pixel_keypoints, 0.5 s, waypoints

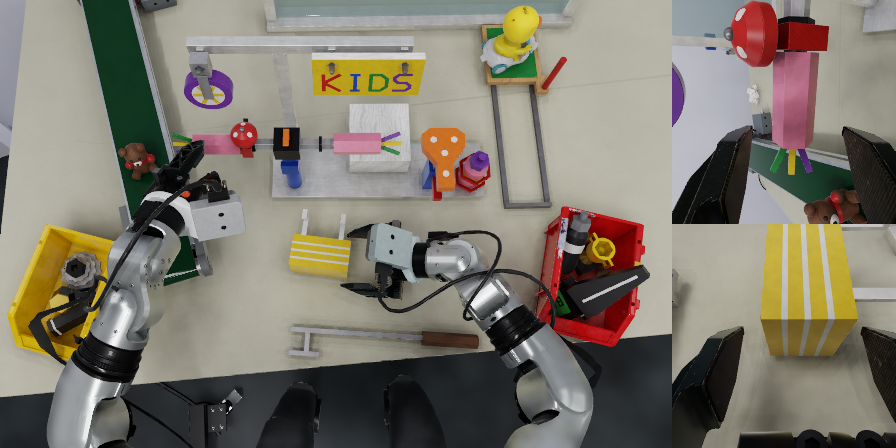R 22 53 804, -87 3 50, 13 -95 29, 71. L -169 -77 702, 24 -67 70, 1 72 69, 49. Camera 821, 0 -28 -96

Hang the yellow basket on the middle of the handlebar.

R577554516499597519506513516 L324505500372439498363379502
